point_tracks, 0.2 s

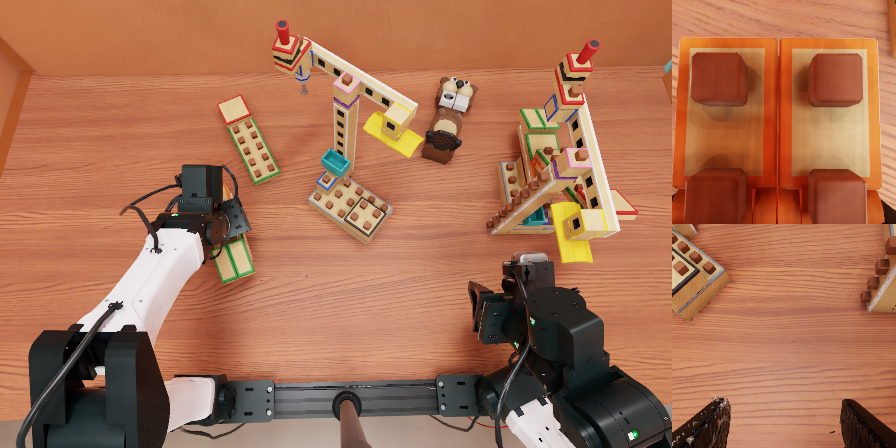R 243 101 609, -12 -40 91, 99 -5 11, 49. L -229 -6 783, -12 -8 99, 93 -36 9, 63. Camera 796, 0 -34 -94
0: (535.2, 339.2, 0.500)
1: (469.5, 289.4, 0.605)
2: (511.5, 286.6, 0.612)
10: (211.0, 226.1, 0.664)
11: (242.1, 213.8, 0.787)
12: (203.0, 228.7, 0.780)

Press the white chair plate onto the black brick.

0: (536.7, 335.1, 0.483)
1: (472.7, 275.7, 0.583)
2: (514.8, 280.2, 0.594)
10: (227.5, 214.9, 0.640)
11: (245.0, 207.6, 0.760)
12: (225.5, 217.9, 0.756)
